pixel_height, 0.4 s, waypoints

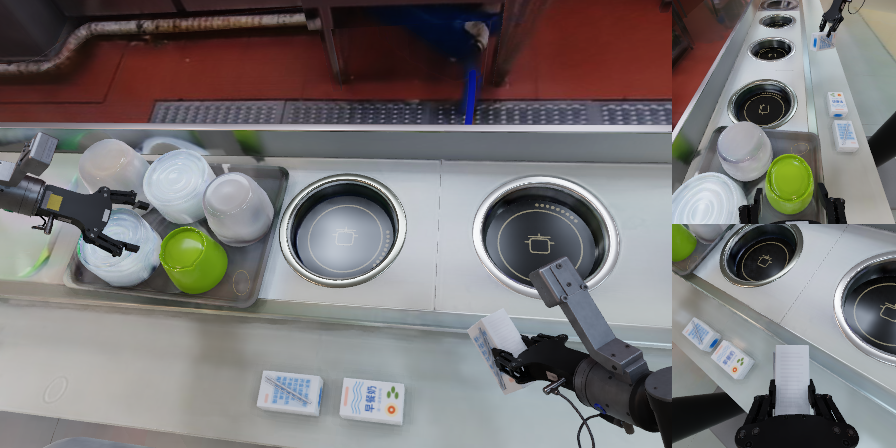R 128 747 194, -44 78 45, 87 23 44, 35. L -433 684 399, 73 68 -3, -5 1 -100, 70. Camera 961, -14 87 48, 99 16 0

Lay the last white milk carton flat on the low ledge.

R510359212499498500490 L135225277500500500501
